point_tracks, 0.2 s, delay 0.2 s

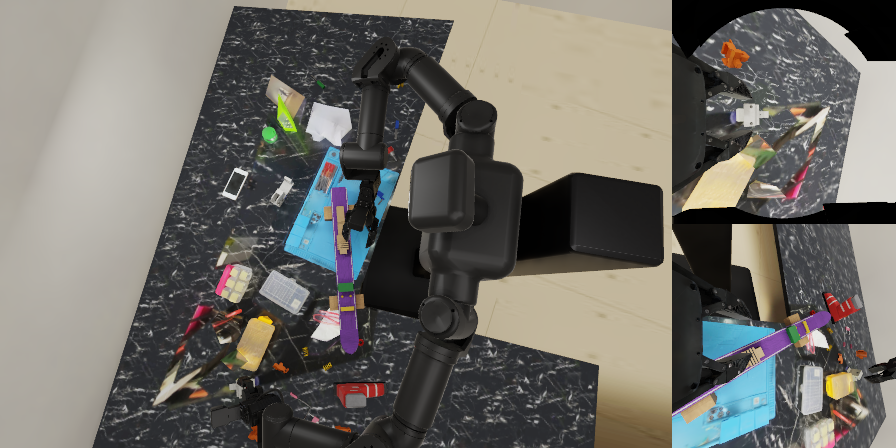R 69 61 1142, -10 73 67, -94 -30 19, 66. L -309 554 1079, -49 23 84, -12 -97 19, 63. Camera 1259, 0 -19 -98
0: (361.0, 215.7, 1.062)
1: (367.7, 245.5, 1.134)
2: (344.1, 237.9, 1.150)
10: (251.8, 401.2, 0.978)
11: (240.8, 379.6, 1.087)
12: (242.6, 406.8, 1.071)

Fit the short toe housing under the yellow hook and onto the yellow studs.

0: (353.7, 233.4, 1.069)
1: (363.6, 261.7, 1.139)
2: (339.0, 258.2, 1.148)
10: (251.9, 401.2, 0.978)
11: (240.8, 379.7, 1.087)
12: (242.6, 406.7, 1.071)
